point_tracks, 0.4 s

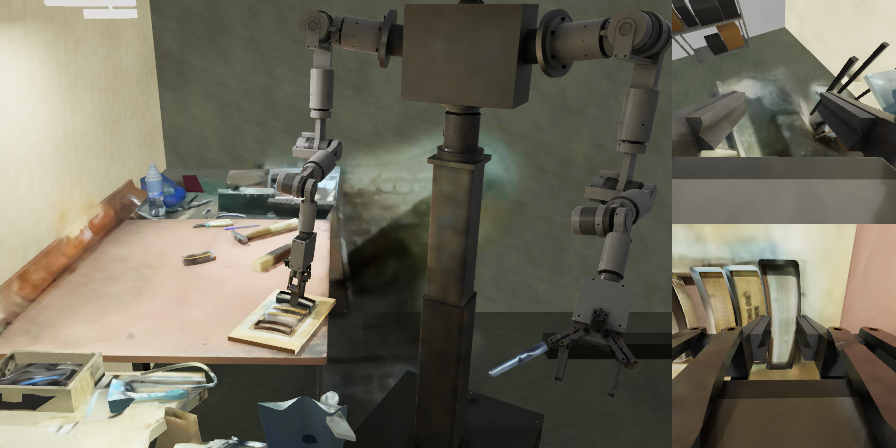R -116 220 1765, -14 92 38, 34 -31 89, 29. L 441 289 1053, -38 85 -36, -87 -19 46, 74. Base. Head -17 60. Camera 852, 0 -94 -34
0: (301.7, 261.9, 1.720)
1: (293.8, 301.3, 1.743)
2: (300.4, 294.4, 1.786)
10: (598.6, 325.0, 1.096)
11: (556.5, 378.3, 1.074)
12: (612.6, 395.0, 1.031)
base: (0.000, 0.000, 0.000)
head: (-0.300, 1.049)

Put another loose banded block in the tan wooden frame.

0: (296.0, 262.9, 1.720)
1: (292.8, 302.7, 1.744)
2: (298.6, 296.3, 1.782)
10: (598.7, 324.9, 1.096)
11: (556.6, 378.3, 1.074)
12: (612.7, 395.0, 1.031)
base: (0.000, 0.000, 0.002)
head: (-0.298, 1.047)
